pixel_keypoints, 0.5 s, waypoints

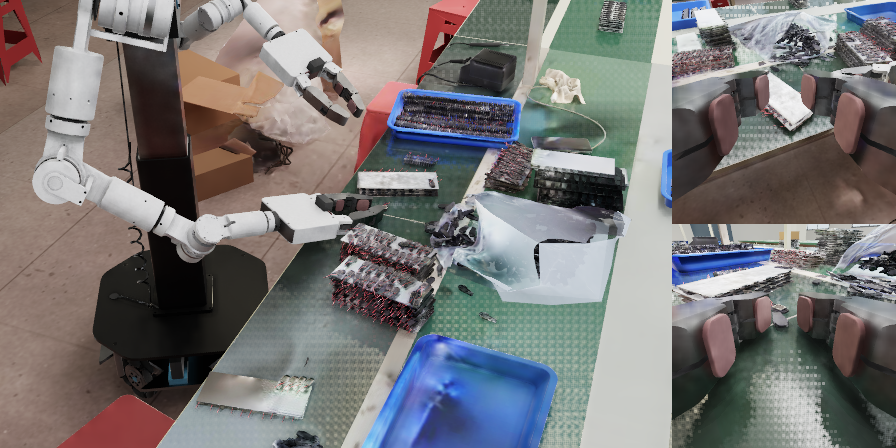R 93 -39 2035, 82 -11 56, 53 50 -68, 37. L 41 -275 2113, 67 71 -22, -67 44 -59, 46. Base. Camera 1131, 0 -83 -56

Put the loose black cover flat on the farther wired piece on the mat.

R498483501533468500545483502 L485290500508344501524332499 B500500500
